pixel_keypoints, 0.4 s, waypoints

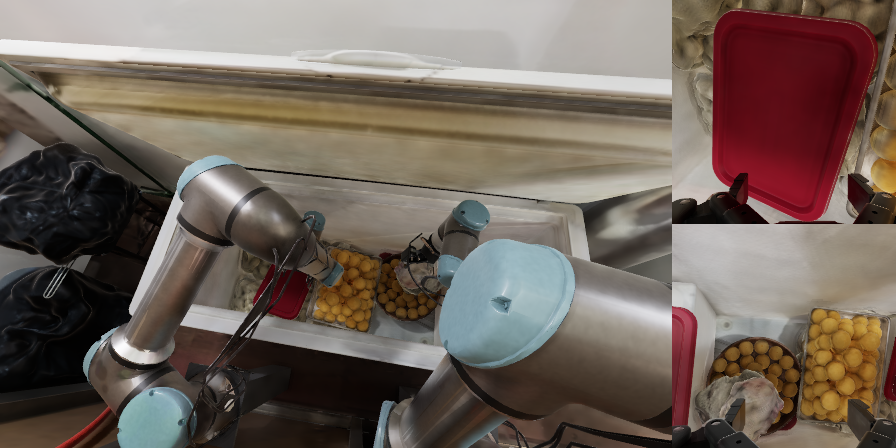R 256 136 927, -15 51 85, -98 -19 -6, 88. L -156 209 1165, -28 72 63, 95 28 10, 87. Camera 1456, -7 -37 -92

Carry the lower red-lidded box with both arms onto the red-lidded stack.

R545539606547570593517559585 L442542503460578493432571516
